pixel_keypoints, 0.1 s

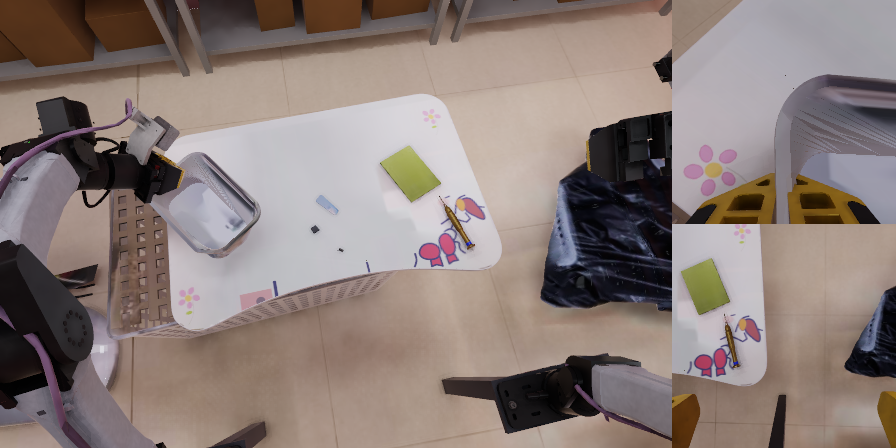R 356 -92 471, -10 -12 99, 98 -18 8, 94. L -289 -95 731, 53 -10 84, 75 53 -40, 2. Camera 714, 0 -36 -93

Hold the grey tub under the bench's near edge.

L273415479343418483338411480
